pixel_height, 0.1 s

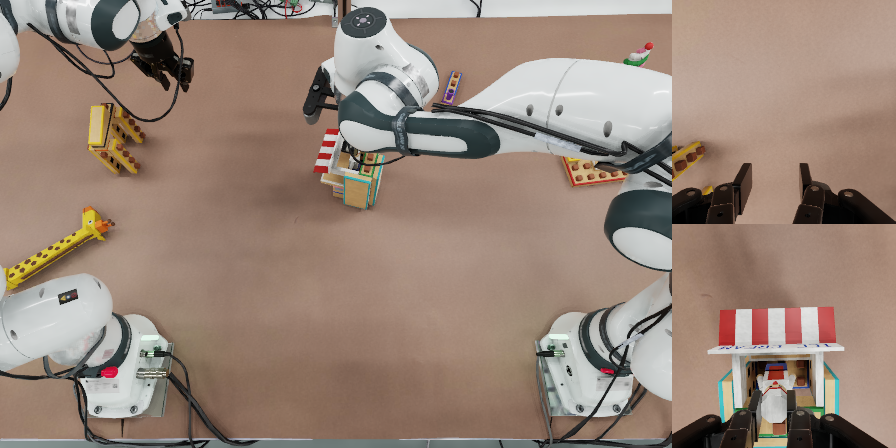R 32 838 503, 0 100 -1, 27 1 96, 24. L -396 835 670, 0 100 -1, 98 0 -18, 44. Camera 1038, -1 94 35, 100 1 0

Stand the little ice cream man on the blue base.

R356146197502499499476 L176086203500500500499
